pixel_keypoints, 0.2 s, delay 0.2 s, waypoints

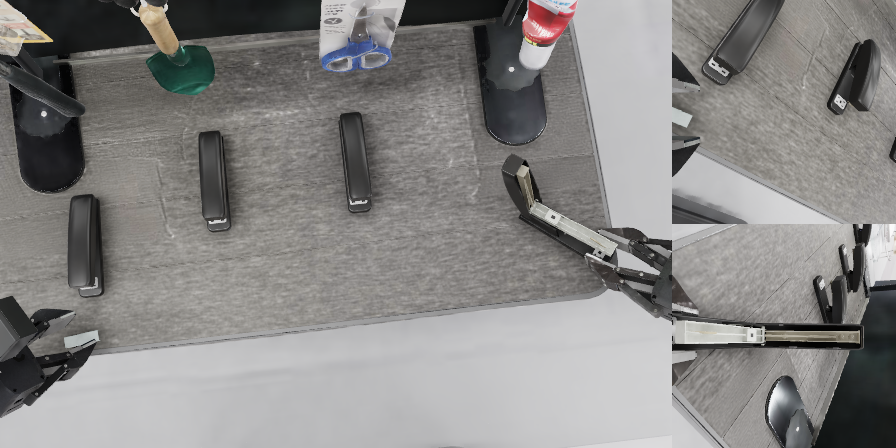R 319 33 933, -75 -36 56, 52 -84 16, 29. L -298 127 881, 46 -21 86, 62 77 -14, 34. Camera 942, 0 -19 -98

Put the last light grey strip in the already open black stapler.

R861603499762552502771531497 L149684498240701504229637505
